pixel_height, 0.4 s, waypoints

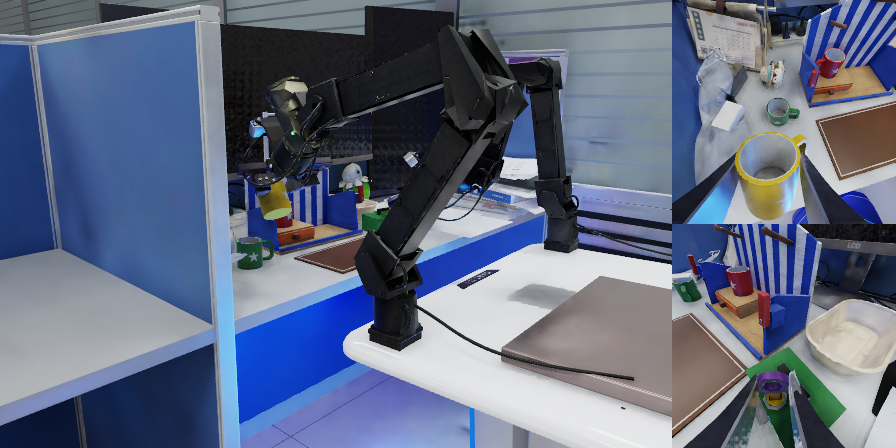R 139 288 1352, -95 30 3, 3 0 100, 27. L -113 190 983, -40 64 66, 85 0 52, 52. Camera 365, 0 25 97, 100 0 0

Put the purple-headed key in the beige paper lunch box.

R392200079500541501488 L272191175500500500487
